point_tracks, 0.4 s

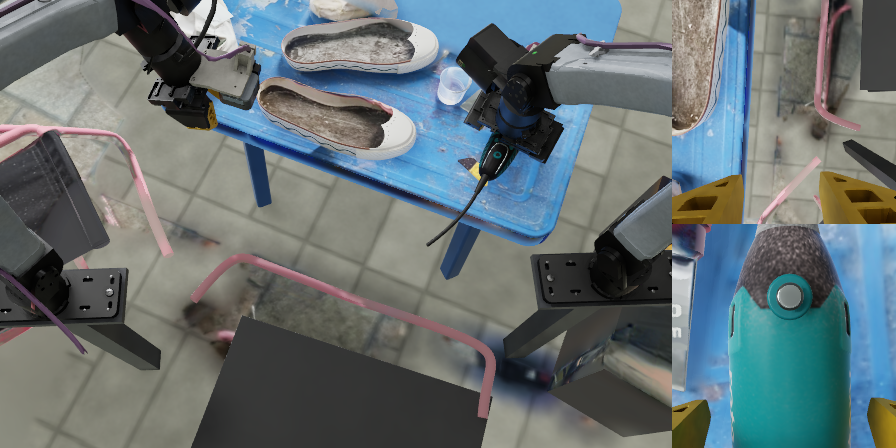R 267 -139 998, 16 12 98, 86 48 -20, 77. L -163 -158 883, 33 43 84, -29 89 -34, 34. Camera 903, 0 -37 -93
0: (519.3, 110.8, 0.880)
1: (481.8, 119.2, 1.007)
2: (539.1, 147.8, 0.988)
10: (167.4, 49.4, 0.782)
11: (208.6, 124.4, 0.873)
12: (222.9, 91.1, 0.892)

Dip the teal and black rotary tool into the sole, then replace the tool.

0: (519.3, 110.9, 0.880)
1: (491.9, 124.2, 1.004)
2: (528.8, 142.6, 0.992)
10: (153.2, 47.8, 0.767)
11: (195.8, 124.7, 0.859)
12: (210.1, 90.4, 0.878)
